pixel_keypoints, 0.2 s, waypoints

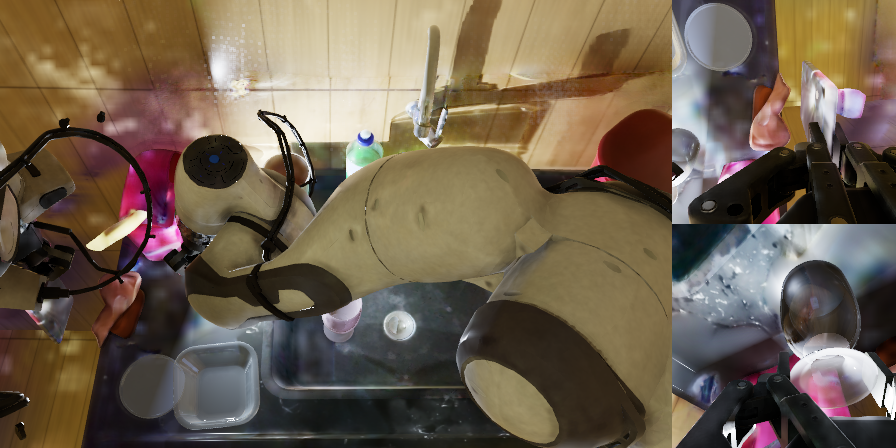R -208 44 979, -22 32 92, -67 63 -38, 56. L -392 74 807, -12 50 86, -99 -10 -7, 10. Camera 987, 0 -51 -86

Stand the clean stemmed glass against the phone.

R376532483382553478365576494 L171518500195582501210585500
